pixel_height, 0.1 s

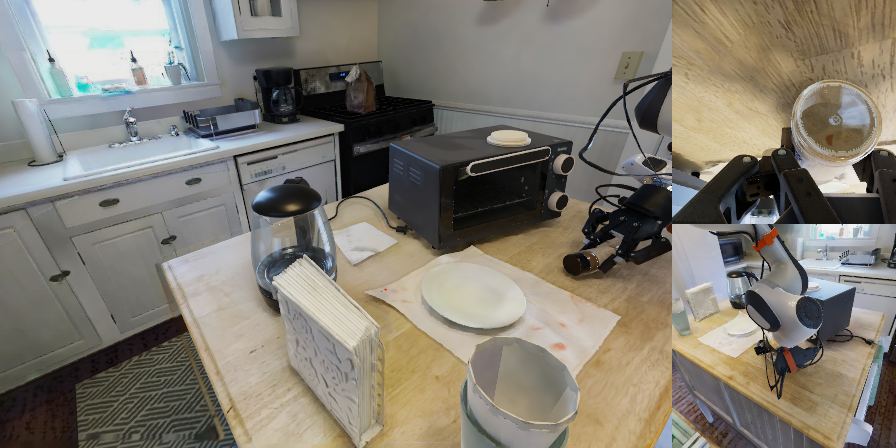R 478 394 522, -67 72 -17, 24 -1 -97, 43. Camera 422, -3 48 88, 100 6 0

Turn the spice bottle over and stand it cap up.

R590261026499499502460
